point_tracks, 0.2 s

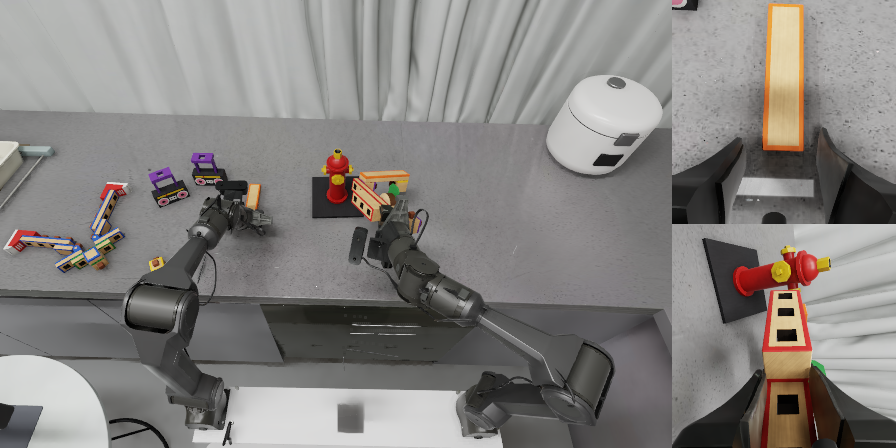R 103 -16 825, -14 -49 86, 12 -87 -48, 31. L -232 -10 1016, 1 5 100, 100 5 -1, 55. Camera 870, 0 -55 -83
0: (400.5, 246.8, 0.722)
1: (382.5, 226.7, 0.838)
2: (386.9, 205.6, 0.813)
10: (235.0, 217.3, 0.896)
11: (261.7, 220.9, 1.016)
12: (233.1, 219.5, 1.017)

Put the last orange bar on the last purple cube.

0: (400.6, 246.8, 0.722)
1: (383.9, 220.4, 0.830)
2: (385.6, 212.1, 0.820)
10: (235.7, 215.4, 0.902)
11: (262.3, 219.0, 1.021)
12: (233.8, 218.0, 1.022)
